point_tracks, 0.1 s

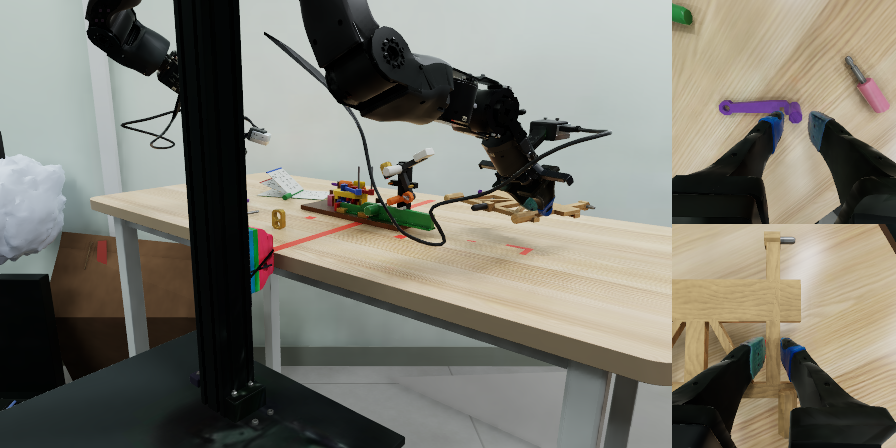R 321 -22 736, 57 67 47, 44 24 -87, 12. L -213 -81 1035, 26 93 25, -2 26 -97, 22. Camera 230, 0 -97 -25
0: (511.3, 152.6, 0.679)
1: (533.7, 207.6, 0.750)
2: (550.4, 211.9, 0.723)
10: (221.4, 133.3, 1.005)
11: (236.7, 189.0, 1.014)
12: (240.9, 185.4, 1.055)

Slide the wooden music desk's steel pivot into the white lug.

0: (512.5, 151.7, 0.679)
1: (538.1, 207.6, 0.744)
2: (548.6, 210.3, 0.727)
10: (221.4, 133.4, 1.005)
11: (236.6, 189.0, 1.015)
12: (240.8, 185.5, 1.055)
